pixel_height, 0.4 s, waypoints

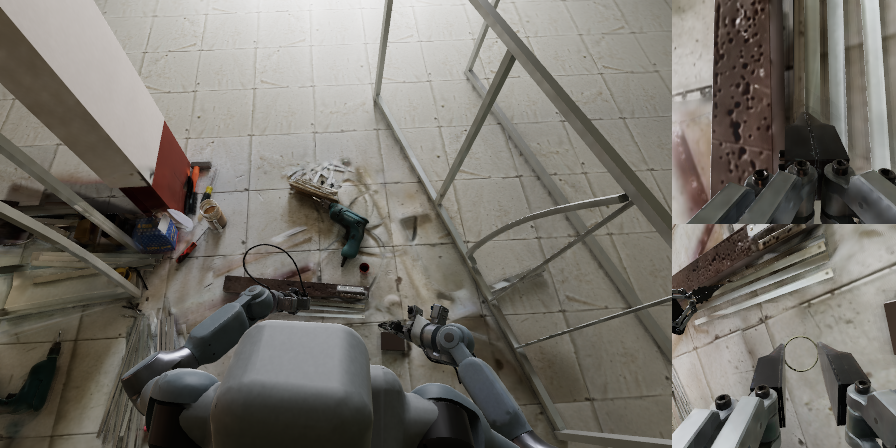R 153 1250 238, -55 79 28, 76 61 -22, 23. L -104 1390 361, 48 84 25, -7 32 -95, 0. Camera 1428, 0 90 44, 100 0 0

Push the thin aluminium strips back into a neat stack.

R383327179500500500498 L309305033482499501523
